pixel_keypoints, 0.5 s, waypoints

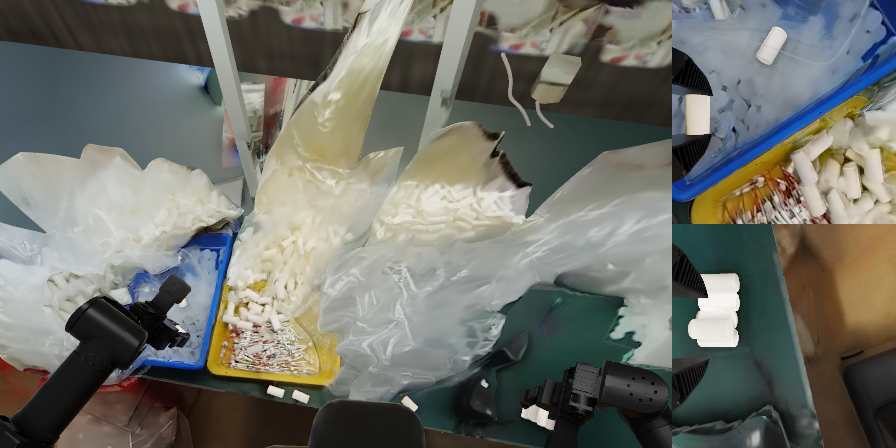R 467 424 1127, 0 47 88, -92 -35 19, 49. L -380 262 1180, 11 27 96, 79 56 -25, 32. Camera 1252, 0 -49 -87

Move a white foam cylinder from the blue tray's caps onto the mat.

R722762500717784499685763501 L394697469422710467411687471
